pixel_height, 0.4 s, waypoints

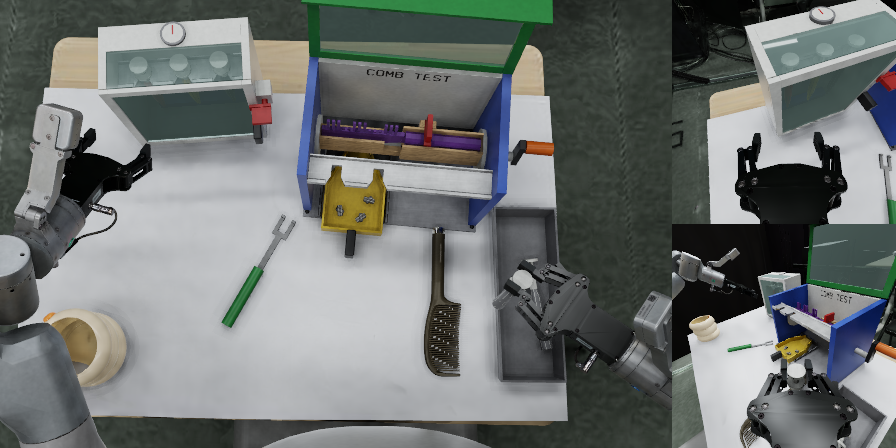R 226 824 112, -78 14 61, 62 11 77, 23. L -289 864 295, 22 58 78, 96 1 -27, 69. Camera 1036, 0 98 22, 100 0 0

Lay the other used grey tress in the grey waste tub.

R547296201494502498489
